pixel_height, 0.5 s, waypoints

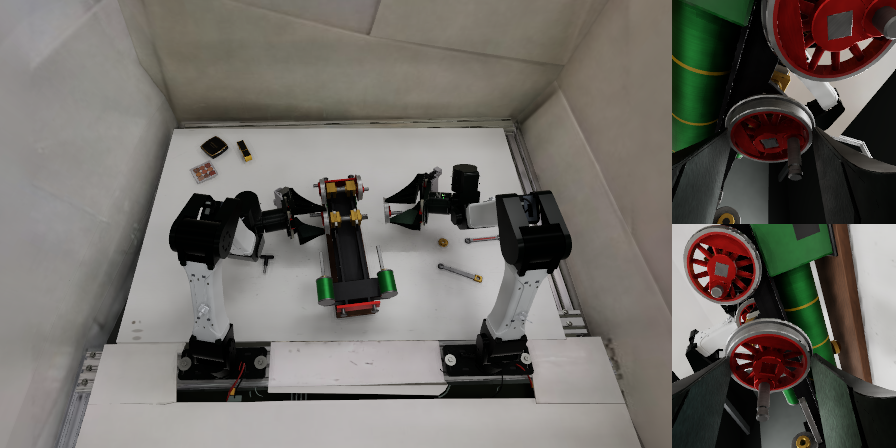R 144 840 544, -94 23 24, 15 94 -29, 66. L -42 830 504, 97 4 23, -6 -92 38, 66. Camera 953, 0 86 51, 100 0 0

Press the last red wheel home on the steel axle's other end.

R383213124487487517485 L321220123500500500485
